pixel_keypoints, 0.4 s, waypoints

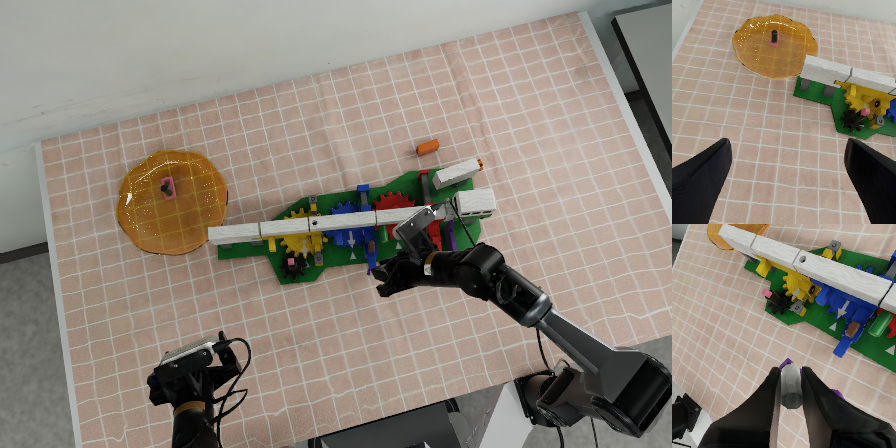R 84 83 974, -57 9 81, 70 -47 54, 15. L -234 213 904, -18 -49 86, 93 -36 -1, 89. Camera 1180, 0 -26 -97

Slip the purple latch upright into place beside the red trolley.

R575593417507593395513592394 L359771500393670500331706500
